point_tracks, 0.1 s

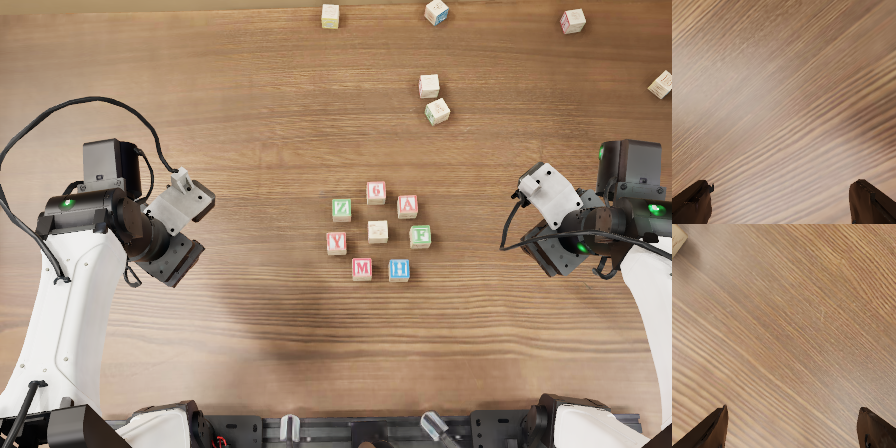R 294 13 808, -14 3 99, 77 -63 13, 62. L -234 33 814, 8 14 99, 80 58 -14, 64. Camera 898, -2 -31 -95
0: (592.3, 231.6, 0.689)
1: (521.8, 251.4, 0.802)
2: (563.2, 214.9, 0.813)
10: (137.8, 237.4, 0.696)
11: (195.3, 264.4, 0.808)
12: (151.0, 230.4, 0.820)

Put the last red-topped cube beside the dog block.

0: (595.2, 229.7, 0.693)
1: (525.8, 250.8, 0.807)
2: (569.2, 215.7, 0.818)
10: (137.8, 237.5, 0.696)
11: (195.4, 264.5, 0.808)
12: (151.0, 230.4, 0.821)
